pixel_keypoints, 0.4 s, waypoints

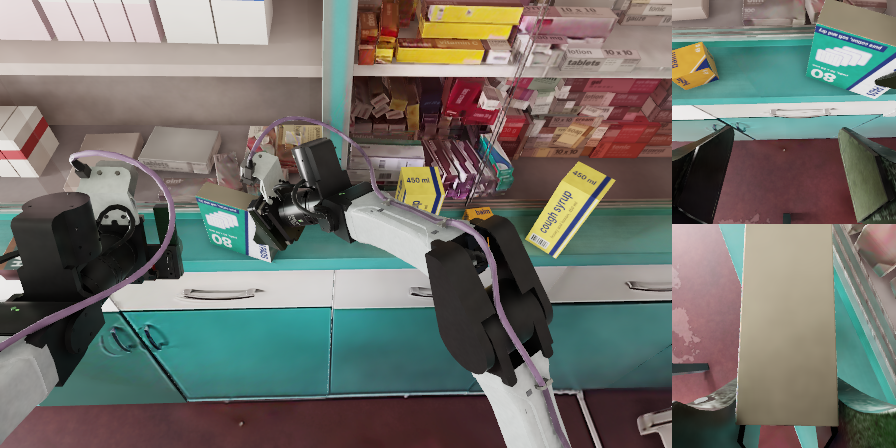R -134 11 784, -82 10 56, 33 -72 62, 35. L -276 28 625, -2 -42 91, 100 1 3, 86. Camera 1591, 3 -63 -78

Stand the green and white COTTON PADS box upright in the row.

R479490484421514486433485482 L274598500350530500273528500
